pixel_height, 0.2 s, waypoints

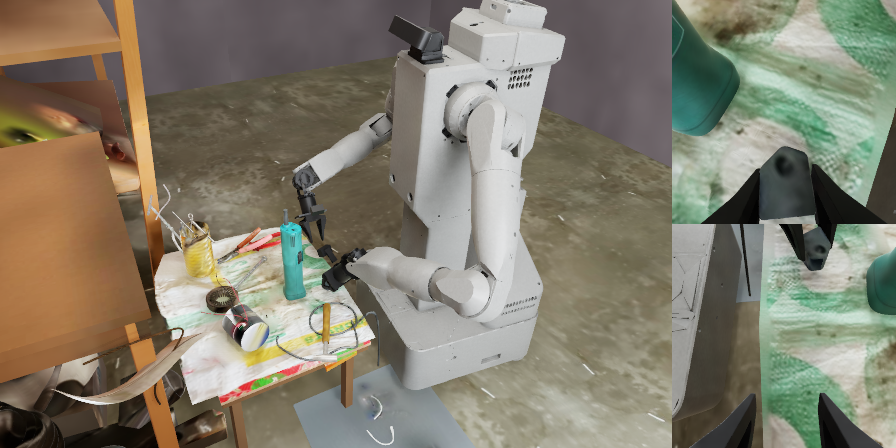R -67 1099 1518, 24 77 -59, -93 1 -37, 38. L -27 1159 1355, -47 77 43, 68 1 73, 31. Camera 1197, 0 56 83, 100 0 0

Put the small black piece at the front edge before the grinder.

R317239098500500500504 L328284029501501500469
